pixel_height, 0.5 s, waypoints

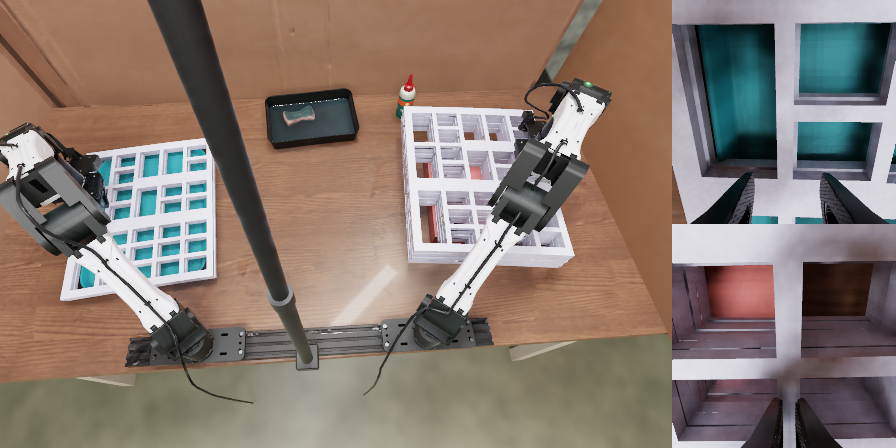R 448 745 533, 0 100 5, 100 0 -3, 9. L -595 794 476, -1 100 7, 99 0 15, 35. Camera 873, -1 88 47, 100 1 0

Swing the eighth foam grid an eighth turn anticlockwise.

R524172133500500501530 L100206073499500500499
